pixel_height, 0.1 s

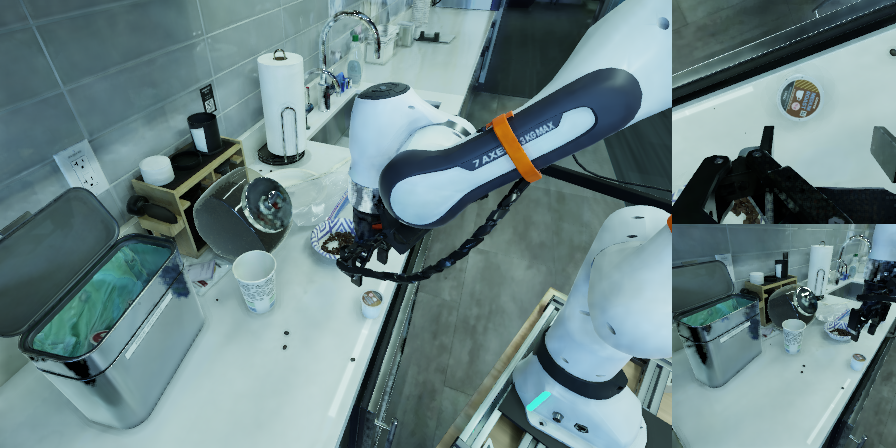R 64 519 478, 1 100 -1, -68 0 -73, 73. Camera 650, 0 64 77, 100 0 0

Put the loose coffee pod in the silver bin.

R375270130501498500499
